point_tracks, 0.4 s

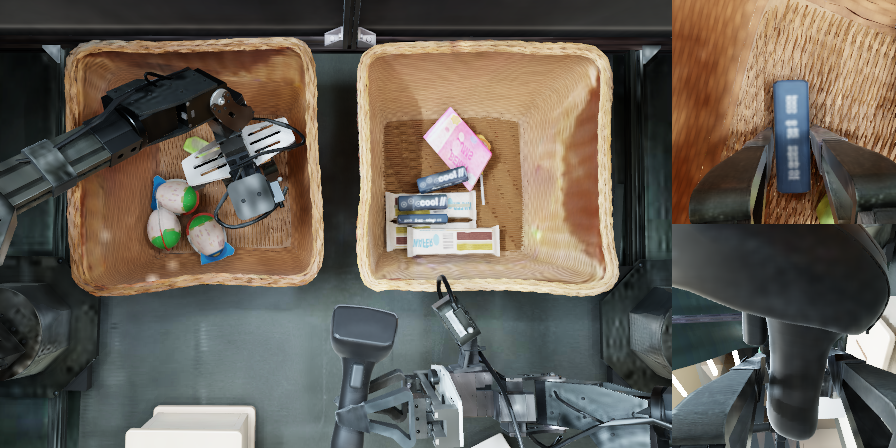R 10 194 552, -100 1 1, 2 5 100, 37. L -114 -56 783, 15 45 88, -92 40 -5, 22. Camera 801, 0 -5 -100
0: (459.9, 408.6, 0.550)
1: (345.3, 417.5, 0.523)
2: (345.2, 401.1, 0.580)
10: (233.8, 139.0, 0.677)
11: (246.4, 192.0, 0.782)
12: (272.3, 181.0, 0.784)

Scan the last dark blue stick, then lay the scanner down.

0: (460.0, 408.3, 0.550)
1: (345.3, 411.5, 0.542)
2: (345.3, 405.8, 0.562)
10: (210.3, 128.2, 0.567)
11: (249.7, 185.9, 0.671)
12: (263.0, 177.7, 0.670)
